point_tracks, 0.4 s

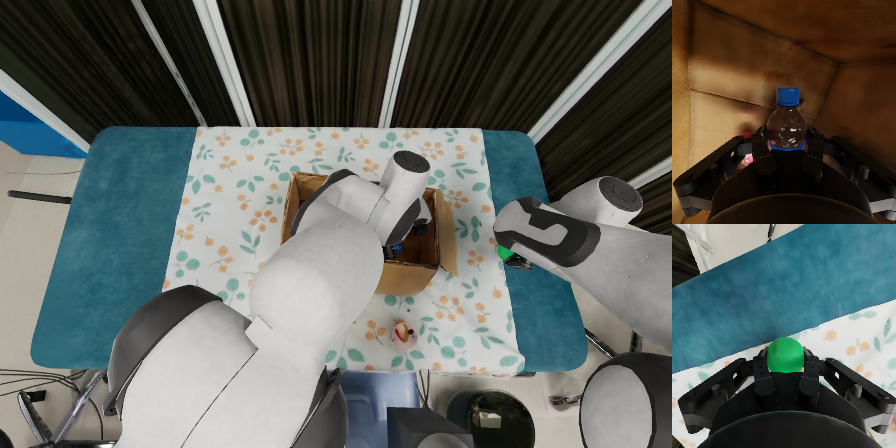R 448 68 813, -1 36 93, -36 87 -34, 47. L 107 72 848, -10 57 82, 19 82 -55, 54. Camera 850, 1 -37 -93
0: (540.9, 235.5, 0.701)
1: (514.2, 239.1, 0.825)
2: (509.8, 262.8, 0.802)
10: (386.3, 225.4, 0.750)
11: (379.9, 263.3, 0.828)
12: (372.6, 239.2, 0.868)

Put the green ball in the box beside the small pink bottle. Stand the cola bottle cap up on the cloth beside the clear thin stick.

0: (554.6, 227.9, 0.652)
1: (523.5, 236.5, 0.773)
2: (520.8, 255.3, 0.755)
10: (386.4, 225.4, 0.750)
11: (379.0, 260.1, 0.833)
12: (373.5, 242.1, 0.863)
